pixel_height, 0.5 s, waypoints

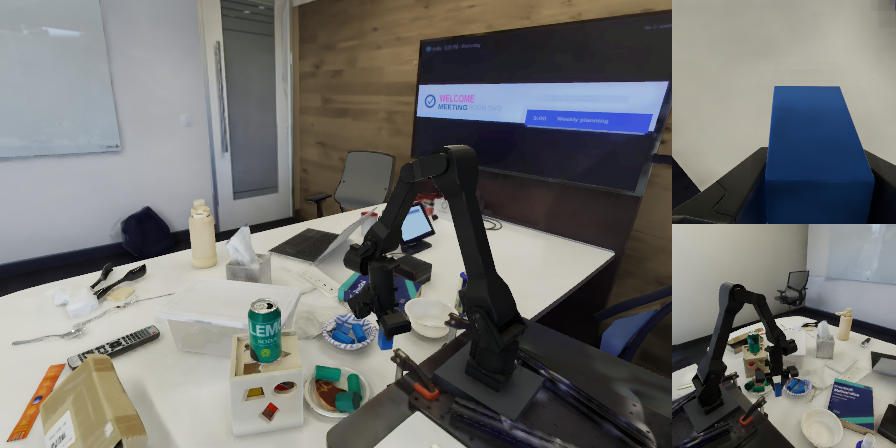R 145 535 741, 16 99 1, -21 2 98, 25. Camera 636, 1 33 94, 100 -4 0

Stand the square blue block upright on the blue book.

R381293105500459502475
